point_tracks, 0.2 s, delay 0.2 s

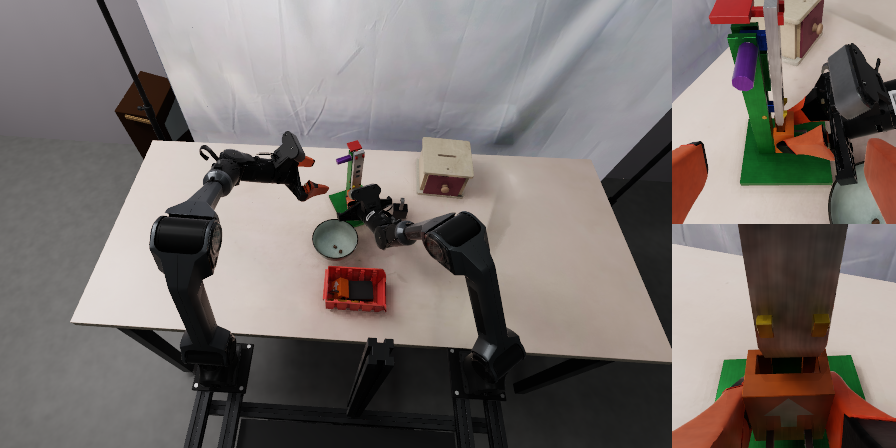R 58 -78 1104, -34 -48 81, 93 -30 22, 39. L -52 -124 947, 79 1 61, 38 78 -50, 90. Camera 943, 2 -54 -84
0: (372.5, 216.5, 1.007)
1: (346.2, 200.6, 1.098)
2: (364.4, 195.0, 1.110)
10: (273.6, 170.9, 0.874)
11: (323.5, 191.3, 0.920)
12: (308.3, 160.5, 0.975)

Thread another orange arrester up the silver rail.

0: (373.3, 215.5, 1.004)
1: (353.0, 197.6, 1.099)
2: (359.2, 195.7, 1.103)
10: (273.6, 170.9, 0.874)
11: (323.5, 191.2, 0.920)
12: (308.3, 160.5, 0.975)
